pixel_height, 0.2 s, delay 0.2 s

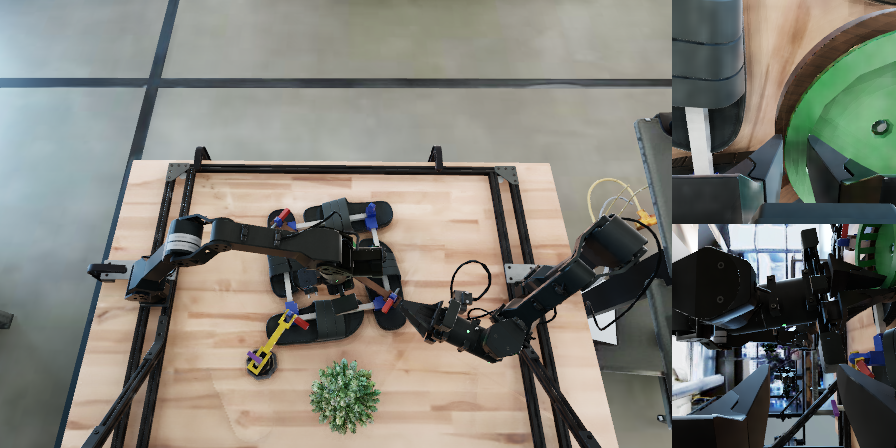R 142 856 215, -90 0 44, 0 100 0, 34. L 11 964 314, 11 99 13, -27 -10 96, 13. Camera 1054, 0 90 43, 100 0 0

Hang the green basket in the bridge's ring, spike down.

R405310195503498497524 L340278089500500500513
